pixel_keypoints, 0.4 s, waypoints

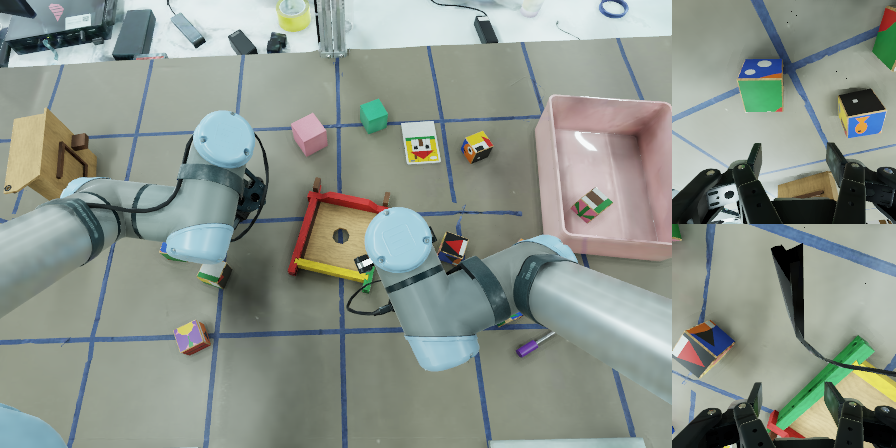R 110 56 780, 13 13 98, -91 40 6, 65. L -271 -55 810, -42 18 89, -40 84 -36, 65. Camera 801, -4 -41 -91

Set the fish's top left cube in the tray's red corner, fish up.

R605565478627561472577546489 L371433500351483501372434499
